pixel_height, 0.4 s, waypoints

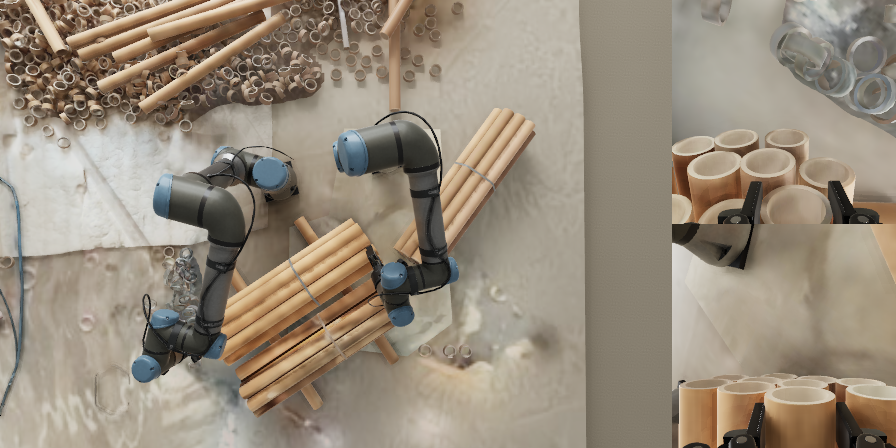R 144 1443 -77, -19 80 57, 46 58 -67, 46. L -471 1437 -367, 13 99 5, -56 3 83, 46. Camera 1624, 1 100 2, 100 -1 0

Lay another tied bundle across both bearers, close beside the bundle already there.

R371255173500500501460 L199337177500500500460
